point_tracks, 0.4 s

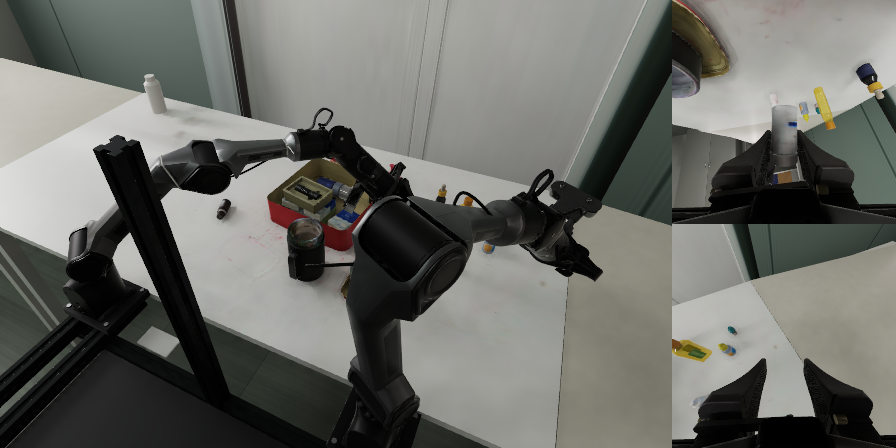R 394 52 735, 57 26 78, 58 55 -61, 49. L 160 -26 895, 72 63 28, 41 -72 56, 32. Camera 703, 0 -74 -67
0: (545.6, 237.7, 0.642)
1: (540.9, 242.3, 0.756)
2: (575.8, 265.1, 0.714)
10: (371.1, 175.2, 0.861)
11: (413.7, 203.7, 0.909)
12: (406.3, 220.6, 0.881)

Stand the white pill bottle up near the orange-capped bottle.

0: (545.7, 237.7, 0.642)
1: (540.8, 242.4, 0.756)
2: (575.7, 265.2, 0.714)
10: (383.1, 207.8, 0.908)
11: (427.2, 235.8, 0.929)
12: (425.5, 241.6, 0.915)
